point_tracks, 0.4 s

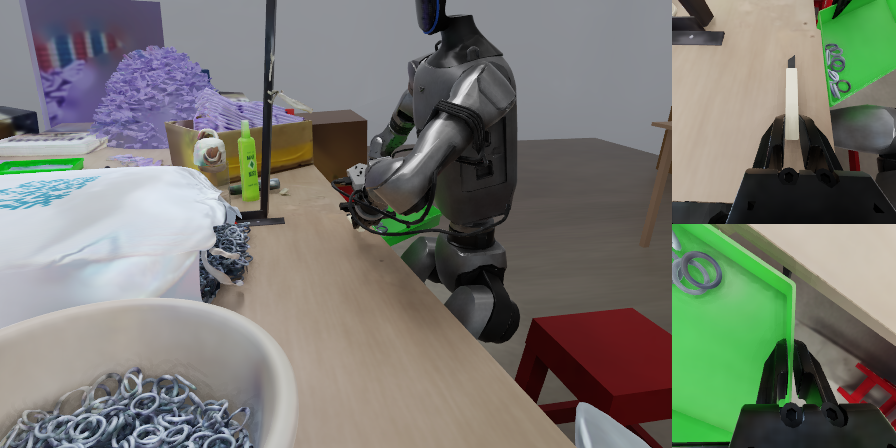R 85 -49 1309, -23 96 14, -71 -27 65, 5. L 50 2 1001, -18 40 90, 97 -9 23, 14. Camera 406, 0 -93 -36
0: (377.4, 163.6, 1.292)
1: (370.2, 207.2, 1.301)
2: (363.3, 205.0, 1.317)
10: (373.8, 199.7, 0.893)
11: (367.0, 224.3, 1.005)
12: (351.9, 225.7, 0.997)

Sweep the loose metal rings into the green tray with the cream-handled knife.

0: (380.8, 155.7, 1.295)
1: (372.7, 199.0, 1.305)
2: (367.2, 197.3, 1.318)
10: (376.8, 208.6, 0.853)
11: (366.2, 233.6, 0.964)
12: (356.8, 234.5, 0.959)
